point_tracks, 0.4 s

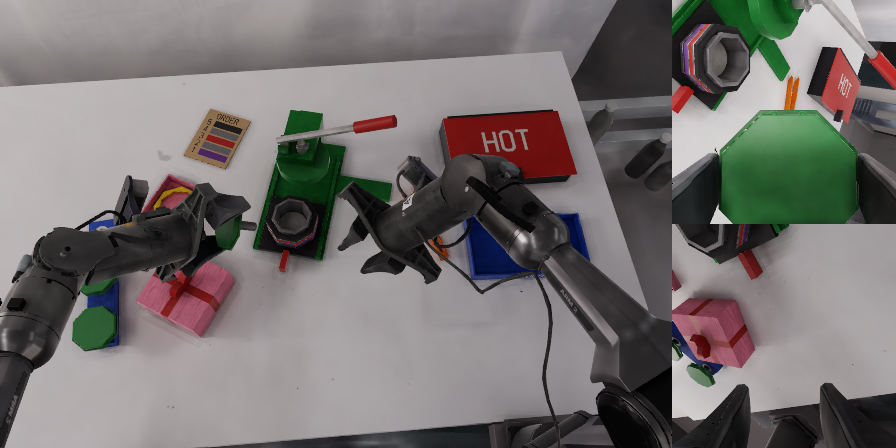R 31 39 712, -55 39 74, 70 70 15, 35. L -143 0 697, 62 -20 76, 48 -67 -56, 69. Camera 860, 0 -42 -91
0: (418.0, 217.6, 0.623)
1: (344.6, 239.1, 0.708)
2: (373.1, 267.5, 0.716)
10: (145.5, 244.3, 0.606)
11: (239.6, 200.3, 0.672)
12: (215.2, 245.6, 0.722)

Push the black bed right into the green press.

0: (377.7, 218.2, 0.641)
1: (323.9, 241.7, 0.740)
2: (356.4, 264.7, 0.744)
10: (118.3, 244.9, 0.619)
11: (204.4, 207.0, 0.704)
12: (175.8, 240.1, 0.741)
